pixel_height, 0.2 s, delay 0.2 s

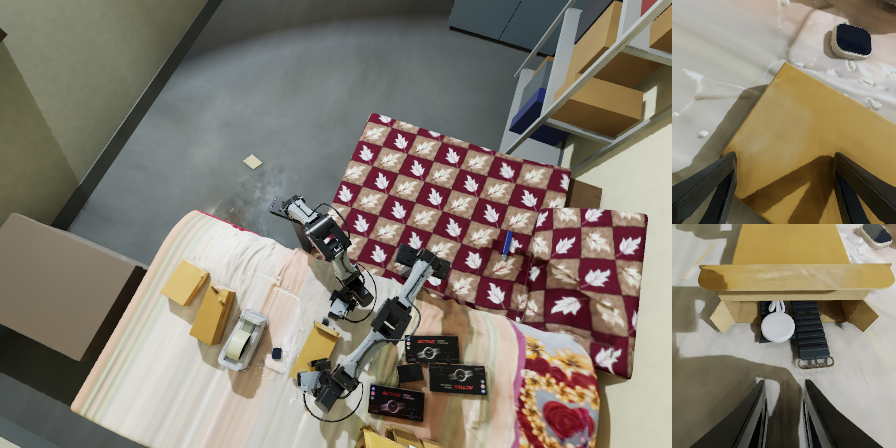R -1 1299 8, -36 62 -69, -90 -4 44, 27. L -93 1281 -206, -60 80 -1, -9 -5 99, 71. Camera 1331, 0 96 29, 100 0 0

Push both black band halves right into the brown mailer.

R334314025496503502499 L312372039502500497501
